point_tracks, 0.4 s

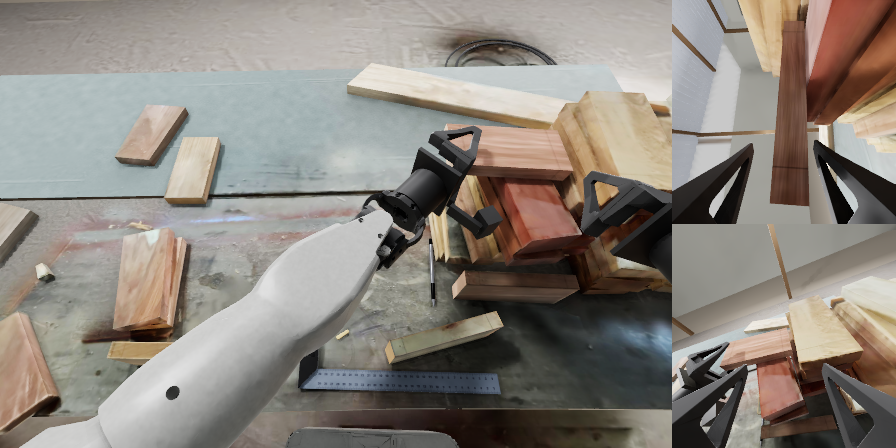R 335 -37 388, 5 -65 76, 95 26 16, 89. L 195 -111 509, 70 -63 34, 1 48 88, 69. Camera 613, -4 -49 -87
0: (710.2, 271.0, 0.297)
1: (588.6, 178.1, 0.379)
2: (665.8, 204.7, 0.397)
10: (416.2, 198.3, 0.469)
11: (456.8, 168.7, 0.548)
12: (476.3, 128.8, 0.470)

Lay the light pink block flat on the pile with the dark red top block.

10: (396.2, 206.0, 0.466)
11: (437.6, 180.2, 0.556)
12: (459.5, 131.5, 0.460)
